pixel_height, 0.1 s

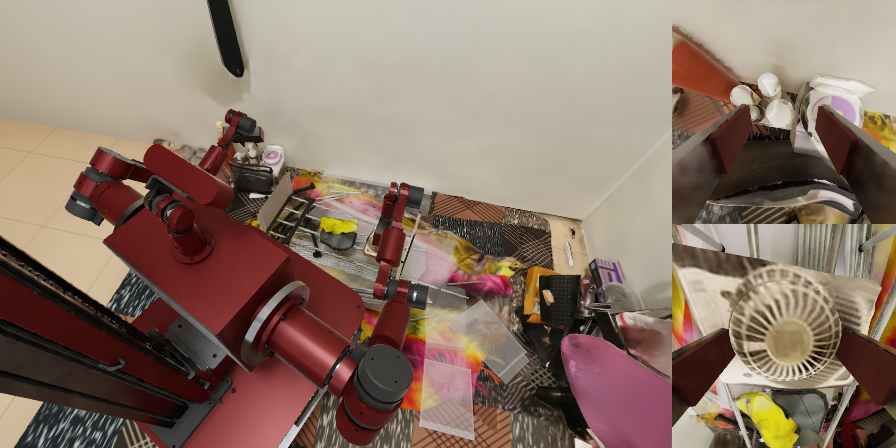R 173 1121 701, -1 100 -1, -39 -1 -92, 83. L -397 1098 1211, 1 89 47, 100 0 -1, 56. Camera 1295, 0 82 57, 100 0 0

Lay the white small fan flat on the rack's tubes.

R382241172501500500459 L250144198500500500499
